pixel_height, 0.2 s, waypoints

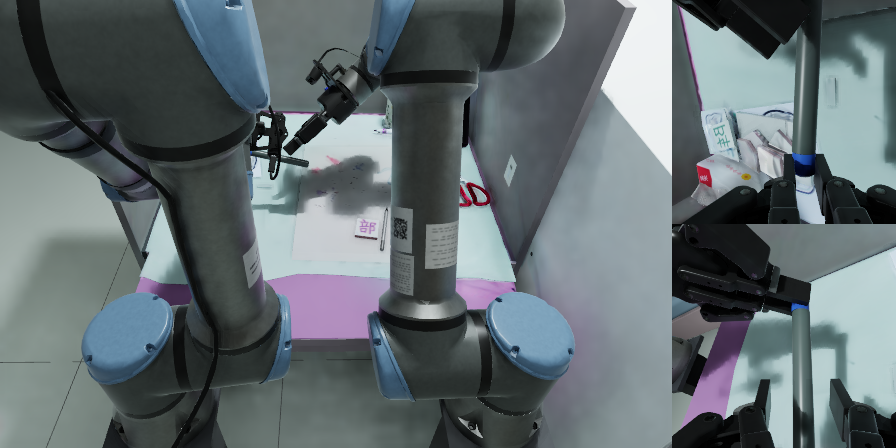R -93 614 849, -72 50 -48, -16 56 82, 42. L -186 608 832, -4 77 63, -11 63 -77, 15. Camera 756, 1 70 71, 100 -1 0

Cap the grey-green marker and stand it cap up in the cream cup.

R304139175507498492499 L245151148500500500485
